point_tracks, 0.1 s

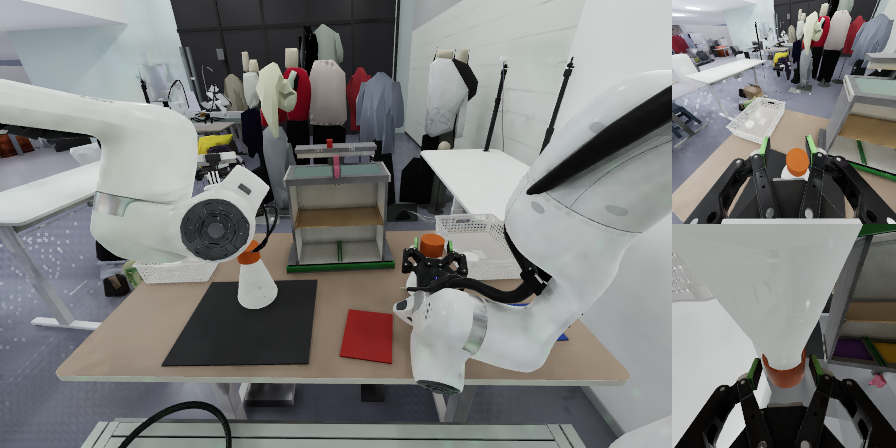R 243 47 712, 23 -63 74, -97 -9 22, 72. L -241 -25 630, -33 -10 94, 93 -20 30, 56. Camera 547, -4 -88 -47
0: (433.8, 279.8, 0.623)
1: (451.7, 244.7, 0.702)
2: (413.6, 241.0, 0.722)
10: (225.7, 217.4, 0.517)
11: (245.5, 209.9, 0.642)
12: (209.7, 216.2, 0.619)

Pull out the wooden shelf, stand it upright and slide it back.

0: (433.7, 282.0, 0.618)
1: (453.8, 246.6, 0.696)
2: (411.4, 242.5, 0.719)
10: (225.8, 217.4, 0.517)
11: (239.1, 211.0, 0.637)
12: (216.6, 215.0, 0.623)
